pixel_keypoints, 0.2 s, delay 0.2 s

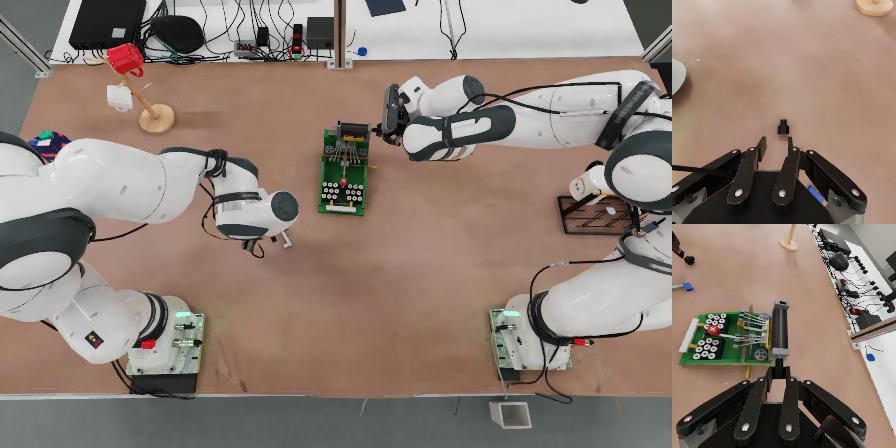R 140 -290 1055, -46 0 89, 9 -100 4, 24. L -269 31 1056, -45 19 87, 27 -90 34, 38. Camera 1054, -1 -35 -94

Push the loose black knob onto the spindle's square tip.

R570345500544365501546356500 L423503503416497503408527501
